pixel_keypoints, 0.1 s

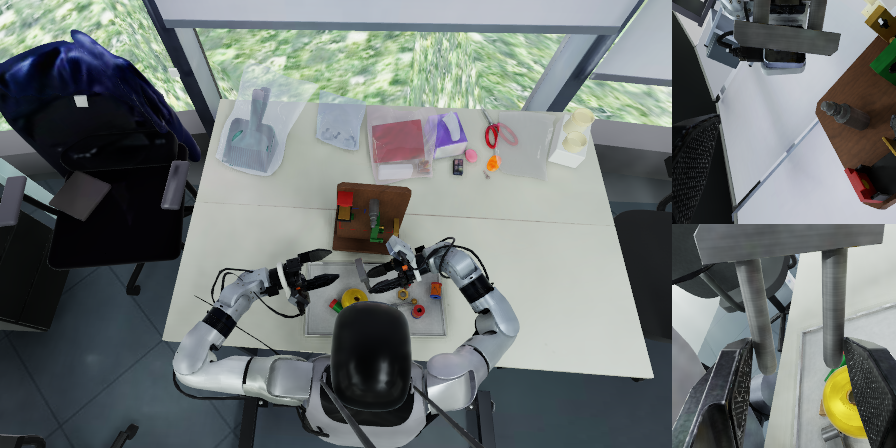R 80 134 900, -93 36 11, -10 -53 84, 45. L -12 88 858, 96 -25 8, -20 -50 84, 84. Camera 1038, -1 -41 -91

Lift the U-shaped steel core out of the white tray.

R584560500536598507533577493 L448570486499542499508590506
